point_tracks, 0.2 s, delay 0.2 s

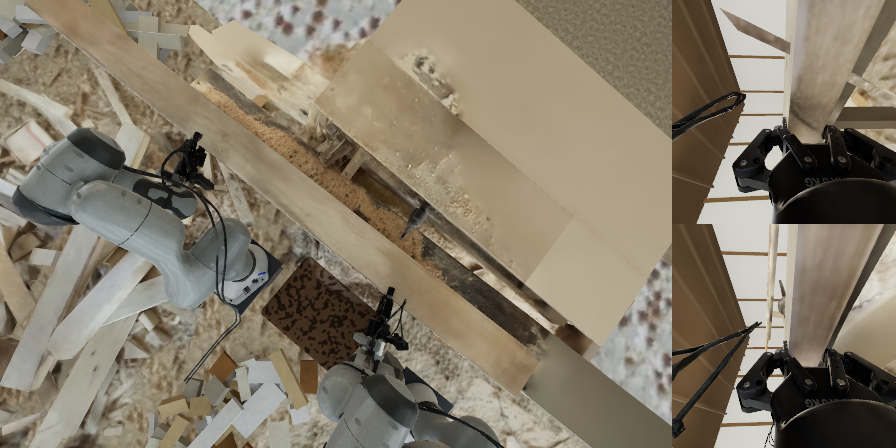R 191 233 1043, 32 -93 16, 0 17 99, 53. L -517 -328 1125, 32 -93 17, 0 18 98, 53. Camera 1094, 0 -14 -99
0: (379.9, 323.0, 1.024)
1: (391.9, 290.1, 1.007)
2: (388.1, 289.1, 1.080)
10: (188.2, 166.5, 1.104)
11: (205.0, 142.7, 1.161)
12: (196.4, 133.7, 1.089)

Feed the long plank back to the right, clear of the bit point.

0: (383.1, 325.6, 1.015)
1: (394.3, 292.3, 1.015)
2: (392.6, 291.6, 1.047)
10: (189.9, 166.3, 1.095)
11: (204.2, 139.1, 1.126)
12: (200.3, 135.4, 1.094)
